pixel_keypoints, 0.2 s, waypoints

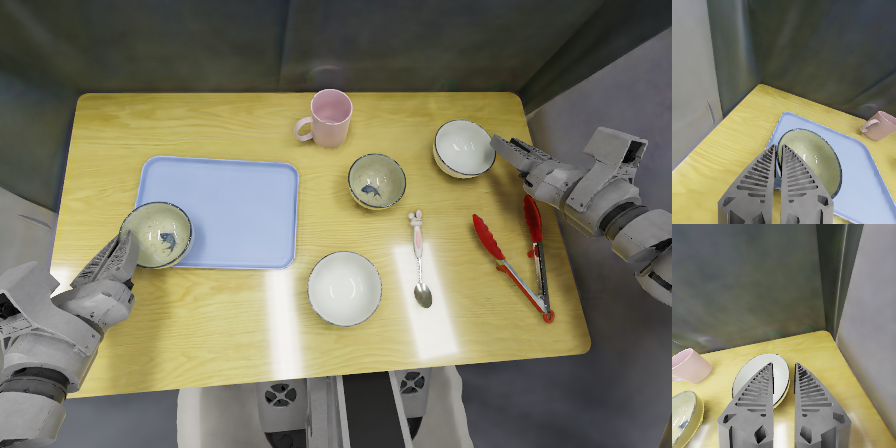R 329 -155 621, -25 -61 75, 94 4 34, 38. L -349 28 535, -13 -59 80, 95 -31 -6, 10. Camera 619, 8 -30 -95

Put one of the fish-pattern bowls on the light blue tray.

R703428548648380541672387542 L263608530300526525290531524
